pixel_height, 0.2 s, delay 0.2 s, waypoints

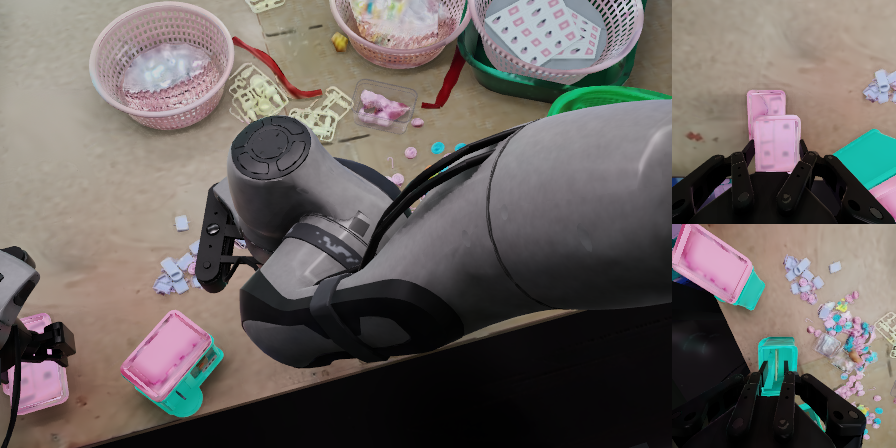R -53 848 306, 0 100 0, 8 0 100, 28. L -398 907 219, 0 100 1, 96 0 29, 72. Camera 955, 0 90 43, 100 0 0

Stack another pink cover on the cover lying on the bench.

R295289107500501501499 L035364045498500500460
